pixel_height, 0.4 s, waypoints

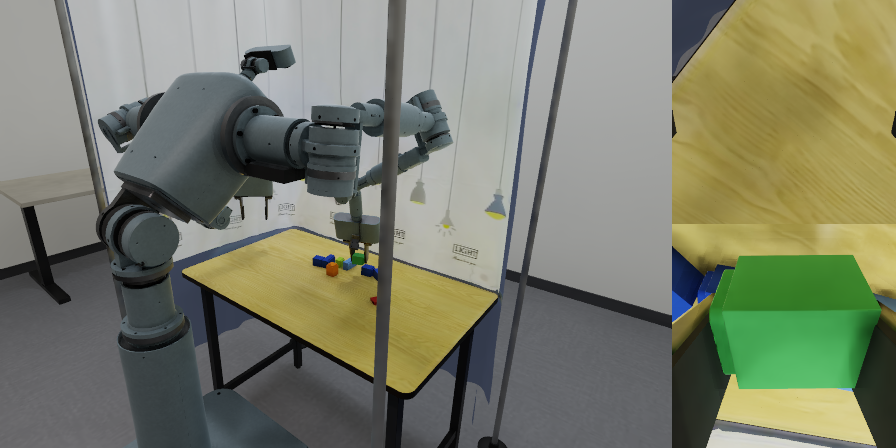R 85 610 1321, 9 96 28, -94 -1 33, 42. L -335 541 1578, -1 100 0, 100 1 4, 88. Camera 686, 0 34 94, 100 0 0

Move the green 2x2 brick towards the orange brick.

R341274048501471499493 L255216145500500500499
